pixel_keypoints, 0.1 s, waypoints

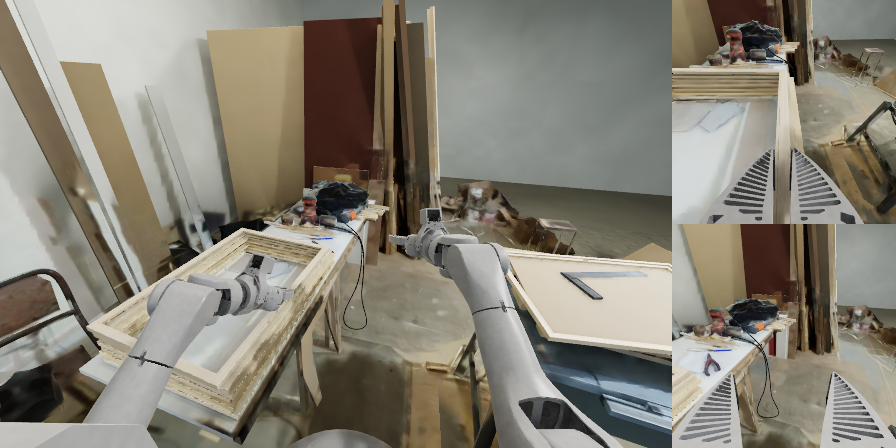R 239 45 874, -1 -5 100, 100 0 1, 119. L -146 202 809, 29 21 93, 93 16 -32, 21. Base. Camera 574, 1 -89 -45

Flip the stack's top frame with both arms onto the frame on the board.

R586527500 L428603500453601504447599496 B499500500
